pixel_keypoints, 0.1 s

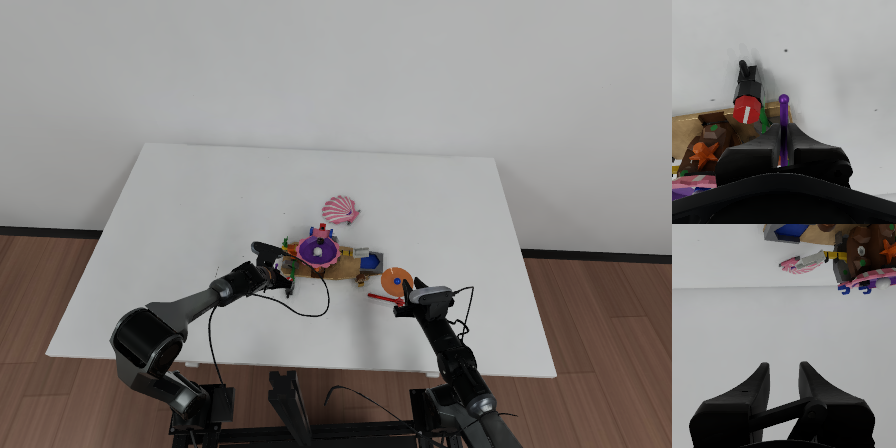R 186 147 912, -25 -60 76, -97 13 -22, 23. L -178 148 1044, 8 12 99, -96 -25 11, 5. Camera 1053, 3 -57 -82

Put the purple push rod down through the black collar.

R577628494555565480540573470 L427578467443559468448564468
